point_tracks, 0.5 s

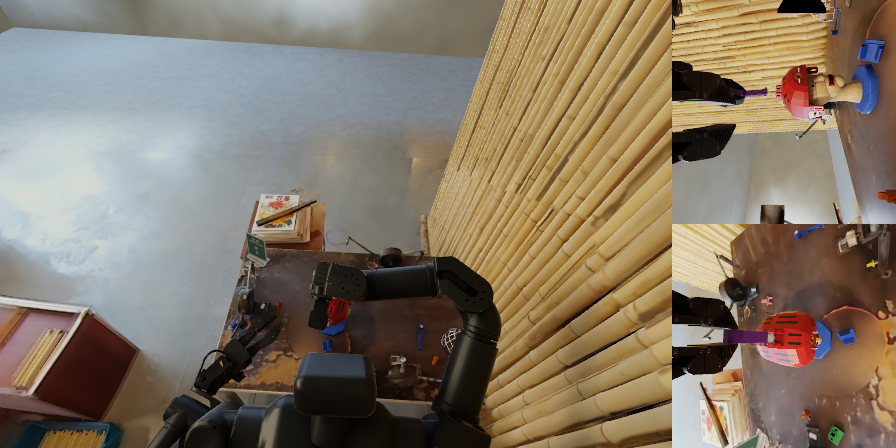R -13 197 1066, 12 20 97, -97 -19 15, 18. L -196 318 1041, 71 -56 42, -70 -58 41, 26. Camera 1261, 2 -66 -75
0: (327.0, 282.8, 0.949)
1: (337.6, 284.7, 1.063)
2: (326.7, 282.2, 1.069)
10: (244.6, 349.0, 0.990)
11: (271.0, 317.1, 1.050)
12: (279.9, 327.2, 1.031)

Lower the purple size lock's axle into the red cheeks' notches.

0: (326.8, 285.7, 0.961)
1: (334.9, 286.7, 1.076)
2: (329.1, 285.4, 1.079)
10: (244.6, 349.0, 0.990)
11: (270.9, 317.1, 1.050)
12: (280.0, 327.3, 1.031)
